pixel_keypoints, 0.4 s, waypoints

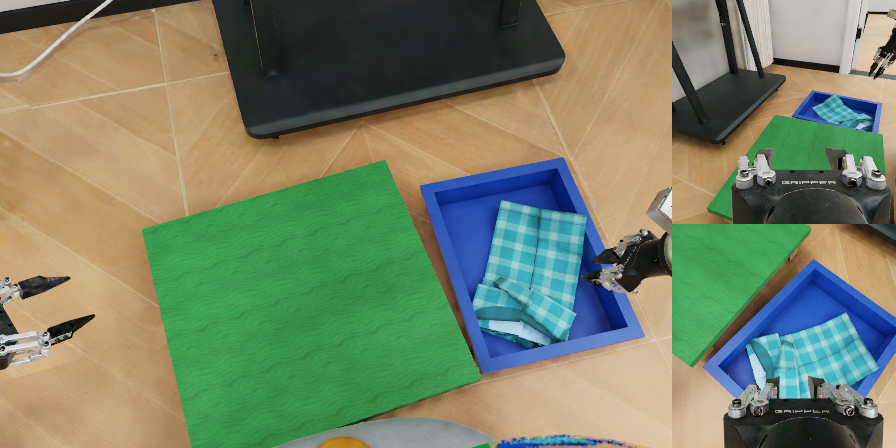R 387 68 1043, -29 17 94, 59 -74 32, 31. L -317 91 835, 70 -28 65, 61 70 -36, 61. Camera 1208, 0 -47 -88

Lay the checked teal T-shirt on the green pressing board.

R809555509750595508763560508 L144662508258655506233582507
